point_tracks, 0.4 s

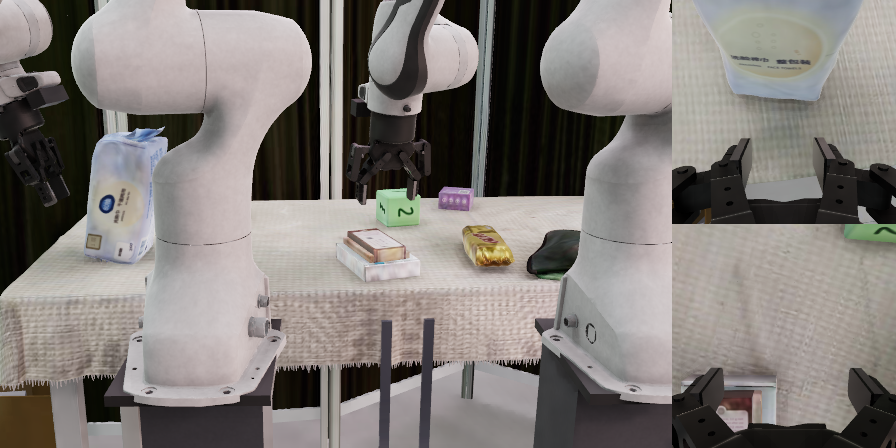R 87 -45 1251, -5 92 39, 94 -9 34, 85. L -471 -53 1213, 37 90 22, -4 26 -97, 43. Camera 375, 0 -97 -26
0: (392.4, 130.2, 1.205)
1: (358.6, 200.2, 1.234)
2: (414.0, 195.3, 1.269)
10: (19.8, 125.1, 1.186)
11: (45.5, 196.1, 1.183)
12: (61.3, 188.0, 1.243)

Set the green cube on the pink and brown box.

0: (398.8, 127.0, 1.246)
1: (364.4, 193.1, 1.282)
2: (417.8, 188.7, 1.317)
10: (19.8, 125.0, 1.186)
11: (45.5, 196.1, 1.183)
12: (61.2, 188.0, 1.243)
